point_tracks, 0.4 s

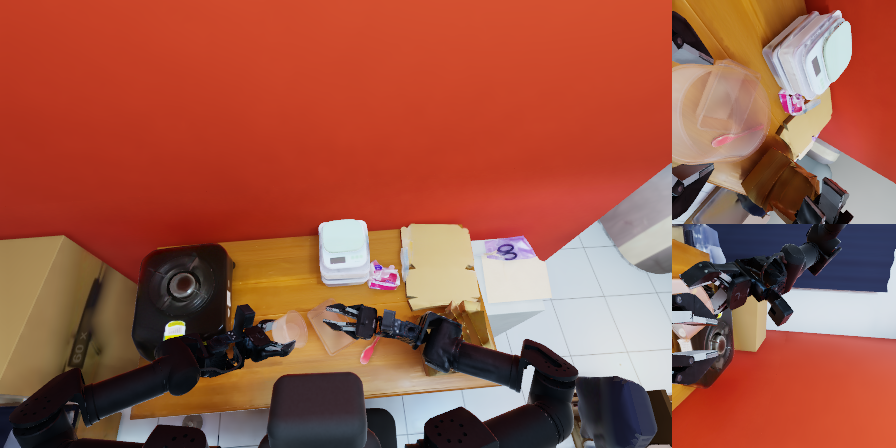R -17 244 986, -98 -19 9, 21 -90 38, 26. L -143 315 1065, 75 -8 66, 63 41 -66, 90. Camera 1329, -1 -47 -88
0: (373.9, 325.3, 0.976)
1: (327.6, 324.4, 0.977)
2: (331.3, 307.2, 0.995)
10: (248.6, 346.1, 0.986)
11: (296.9, 345.4, 1.029)
12: (276.3, 322.3, 1.101)

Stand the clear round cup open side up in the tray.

0: (373.9, 325.2, 0.976)
1: (327.6, 324.4, 0.977)
2: (331.3, 307.2, 0.995)
10: (249.5, 326.8, 0.996)
11: (298.0, 332.5, 1.009)
12: (286.6, 301.9, 1.078)
